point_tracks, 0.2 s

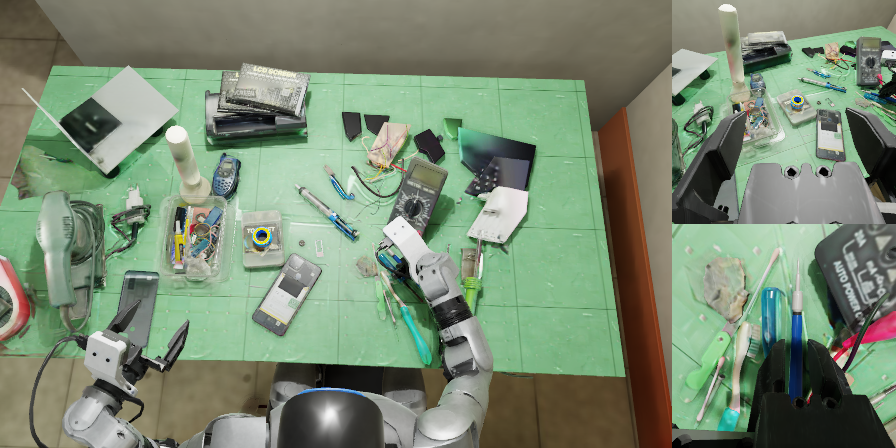R 143 85 1101, -26 1 97, 78 -59 22, 19. L -273 143 809, 37 -75 55, 93 33 -18, 84. Camera 1091, 1 -31 -95
0: (428.1, 268.4, 0.986)
1: (396.6, 269.9, 1.097)
2: (410.5, 258.6, 1.106)
10: (112.8, 387.1, 0.743)
11: (189.2, 328.4, 0.799)
12: (131.3, 304.2, 0.818)

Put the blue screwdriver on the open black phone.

0: (428.4, 269.9, 0.992)
1: (397.5, 271.4, 1.104)
2: (411.4, 260.2, 1.112)
10: (112.8, 387.1, 0.743)
11: (189.3, 328.3, 0.799)
12: (131.3, 304.1, 0.818)
